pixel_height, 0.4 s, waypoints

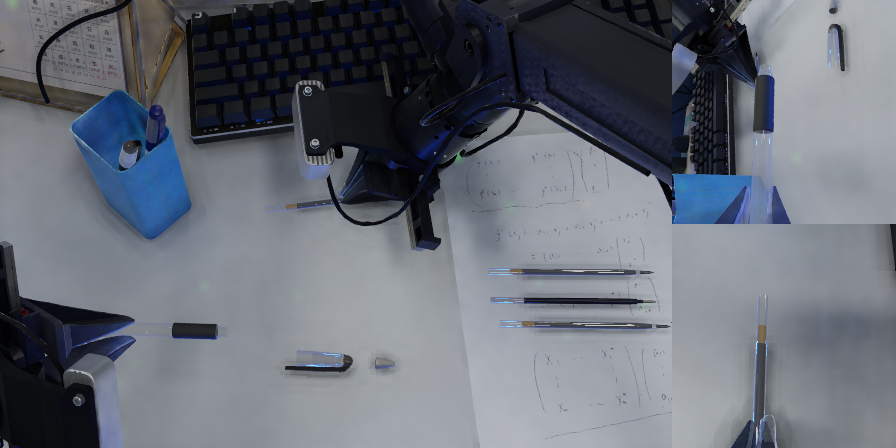R -24 703 458, -59 81 -1, -11 -6 99, 4. L -185 616 293, 69 47 56, -4 79 -62, 10. Camera 715, -5 85 52, 100 6 0

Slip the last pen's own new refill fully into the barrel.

R360199047499503498496 L116335098500500500490
